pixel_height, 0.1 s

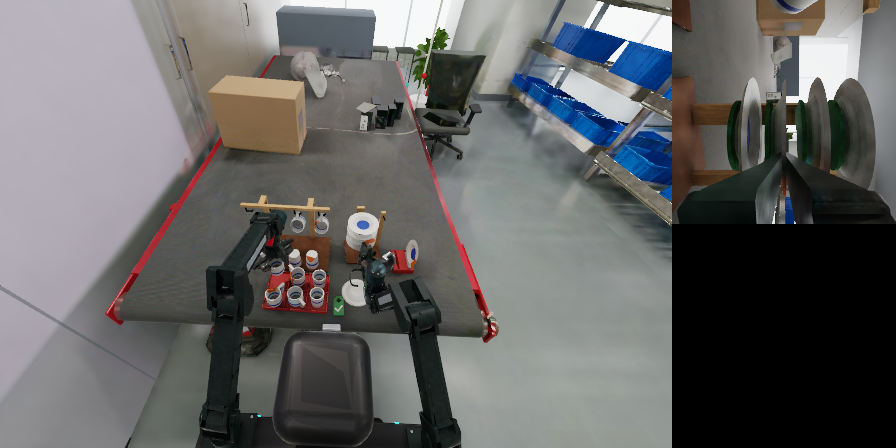R 132 791 651, -9 0 100, 1 -100 0, 4. L -191 806 566, -5 99 11, -69 4 -73, 56. Camera 930, 2 72 69, 100 -3 0

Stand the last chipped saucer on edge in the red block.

R364245142500500500496 L276264124500500500484
